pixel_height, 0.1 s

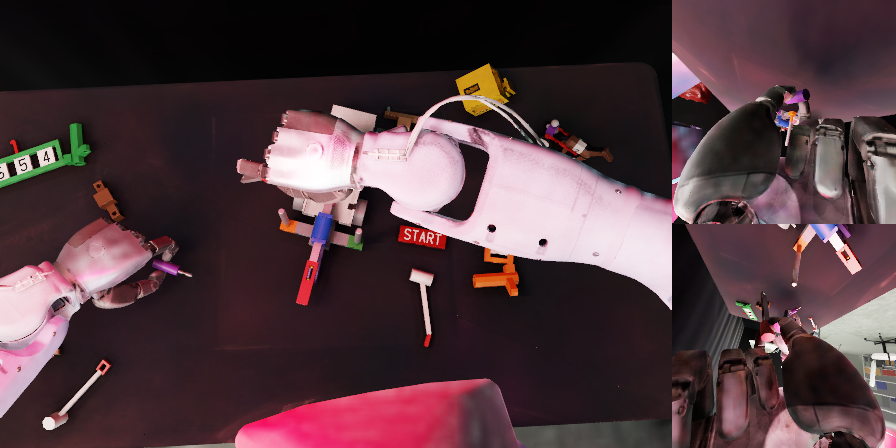R -83 705 210, -45 87 21, 76 49 -42, 15, tips -48 -77 196, -45 -100 196, -28 -75 101, -8 -76 93, 11 -84 84. L -254 865 117, 30 95 6, 32 -16 93, 13, tips -44 84 192, -44 105 191, -28 79 97, -7 80 91, 12 87 82. Camera 946, 0 98 20, 100 0 0

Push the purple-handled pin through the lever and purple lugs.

R271181249499498496485t500500500i500500500 L167265083502500500487m500500500r500500500
